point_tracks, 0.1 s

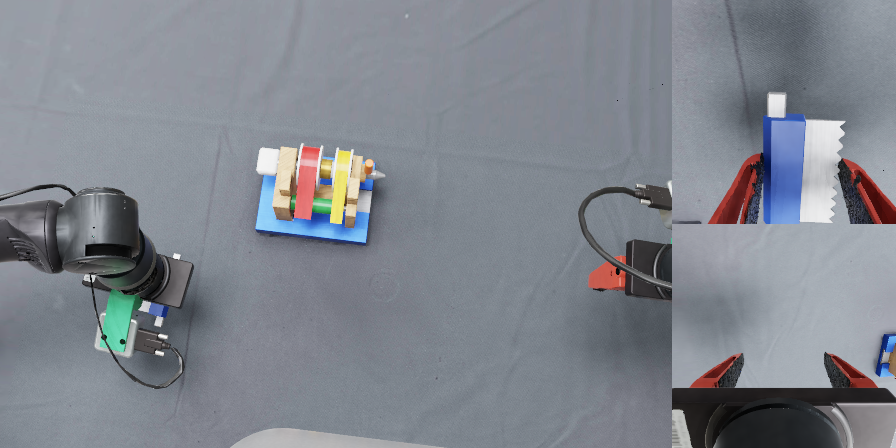R 299 67 738, -18 20 96, -98 -15 -15, 80. L -212 73 865, -4 29 96, -97 -23 3, 40. Camera 921, 0 -22 -97
0: (716.4, 275.3, 0.622)
1: (680.8, 297.5, 0.746)
2: (589.2, 283.9, 0.731)
10: (131.7, 262.3, 0.750)
11: (130.2, 280.7, 0.866)
12: (179.6, 292.6, 0.864)

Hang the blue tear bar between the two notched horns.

0: (716.4, 275.1, 0.623)
1: (680.9, 297.5, 0.746)
2: (589.0, 283.8, 0.731)
10: (145.8, 258.7, 0.747)
11: (161.4, 282.1, 0.862)
12: (178.3, 284.3, 0.862)
